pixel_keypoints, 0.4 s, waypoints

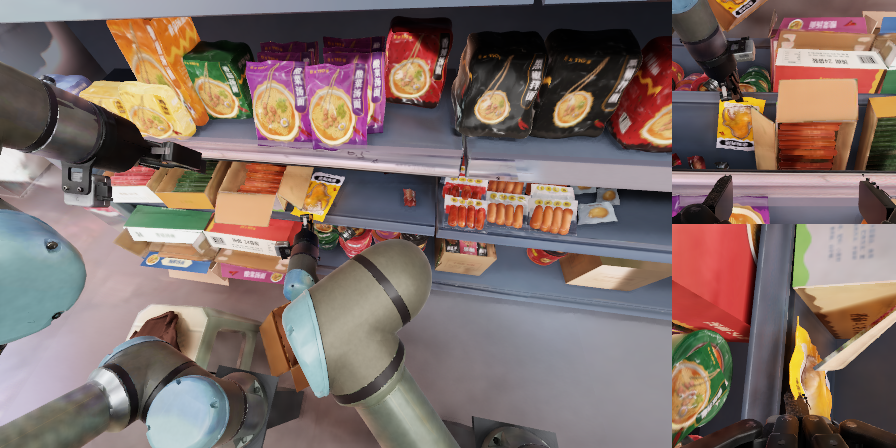R -87 -22 903, 0 -60 80, -10 -79 -60, 1. L -277 -104 485, 16 3 99, -98 -10 16, 87. Camera 1308, -9 -53 -85

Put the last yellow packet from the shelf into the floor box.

R471537486475506491473492478 L283382500320411501374416499
